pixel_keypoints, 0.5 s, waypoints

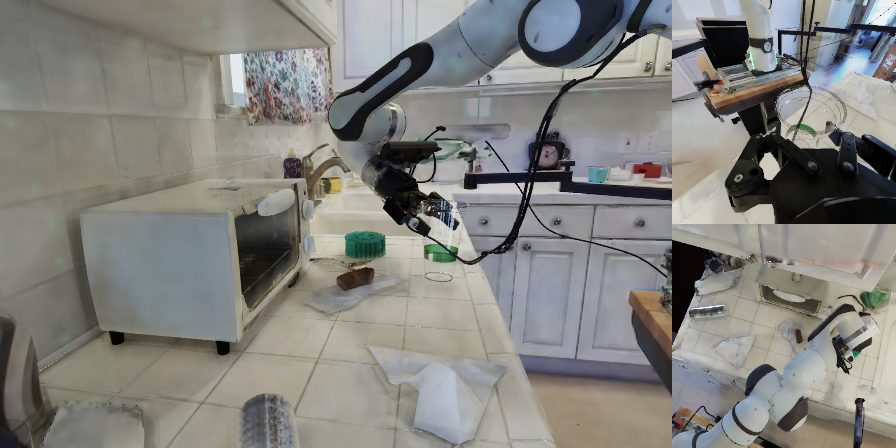R 203 10 759, 51 61 -61, -82 13 -56, 78. Camera 301, -3 -97 -23

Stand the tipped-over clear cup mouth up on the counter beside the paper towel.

R562470509618512514586526510
